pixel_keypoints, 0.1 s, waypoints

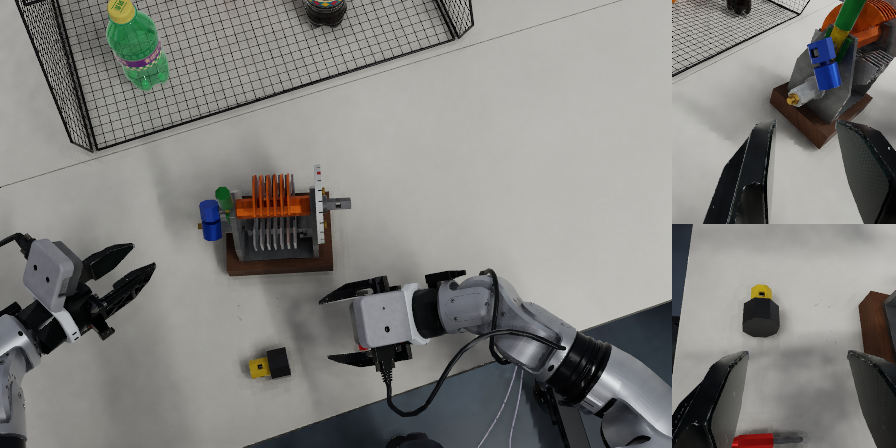R -3 113 854, -87 20 45, -16 -98 12, 55. L -212 39 838, 68 -54 49, 73 54 -42, 33. Camera 917, 0 -31 -95

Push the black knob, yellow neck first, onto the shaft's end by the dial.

R562651534475750519461645536 L179694486279576488243539471
